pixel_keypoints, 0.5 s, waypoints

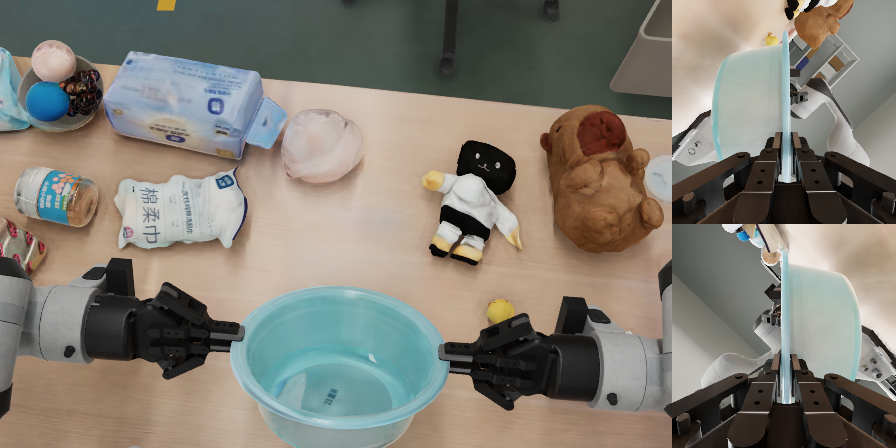R 137 155 866, -100 -8 3, -5 86 50, 8. L -126 132 873, 100 8 -1, 6 -86 -51, 8. Camera 1020, 0 -27 -96

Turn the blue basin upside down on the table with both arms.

R723709498620682506619708488 L290655498392654505390680487
